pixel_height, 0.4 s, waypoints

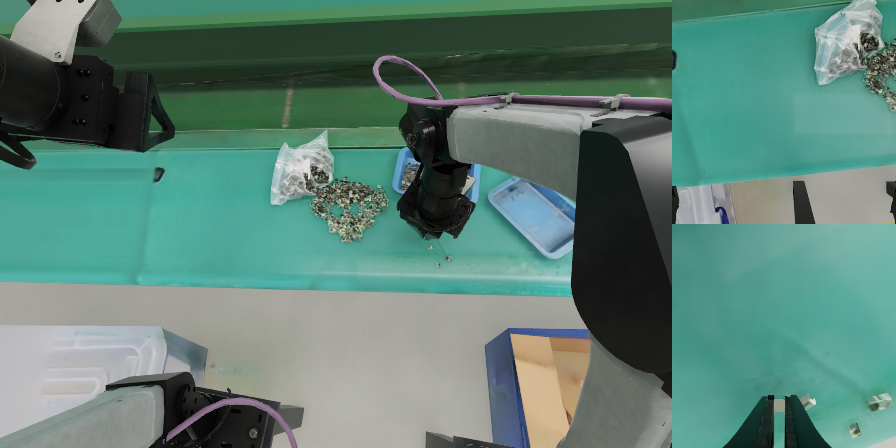R 119 533 263, 1 100 -6, 82 -4 -57, 4. L -243 242 256, 5 88 48, 99 2 -15, 90. Camera 559, -7 88 47, 100 8 0

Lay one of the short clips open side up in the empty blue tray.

R474211064504429504497
